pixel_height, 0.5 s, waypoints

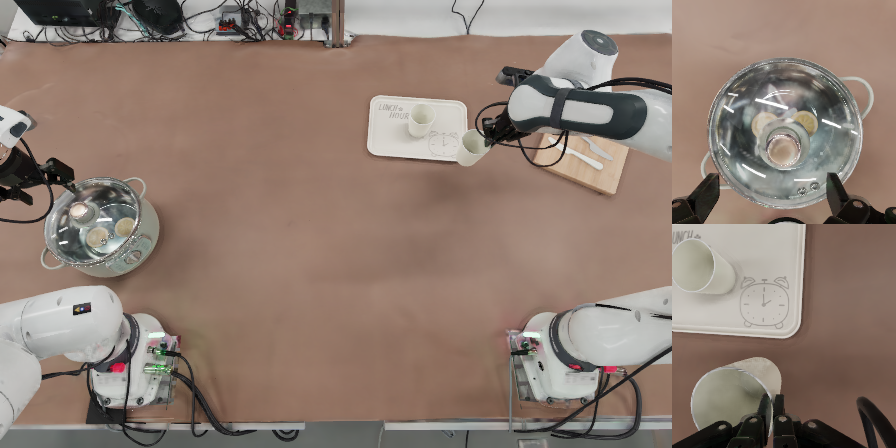R 389 880 557, -19 98 3, 98 19 -1, 3. L -632 798 374, -1 100 -1, 94 1 35, 84. Camera 1068, -1 93 36, 100 1 0

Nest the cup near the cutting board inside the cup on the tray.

R467116199496493496497 L055196273502500500501
